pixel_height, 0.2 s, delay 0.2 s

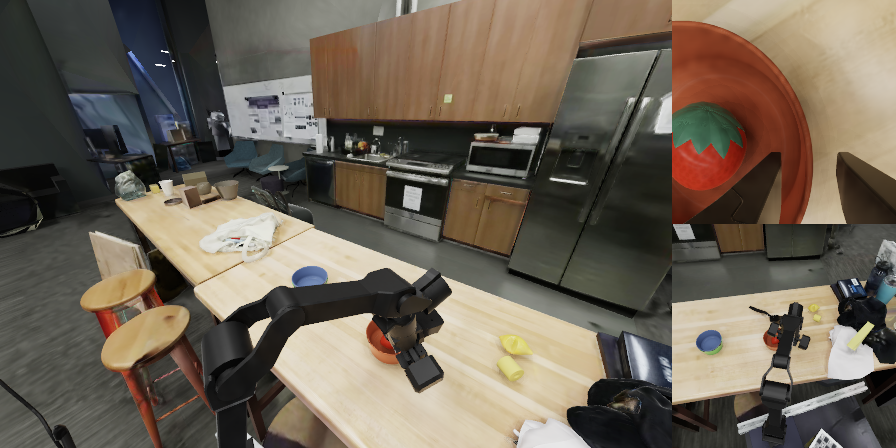R 136 506 384, 20 93 30, 35 22 -91, 21. Camera 566, -2 43 90, 100 4 0

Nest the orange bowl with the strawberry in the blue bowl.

R404352052499500499479
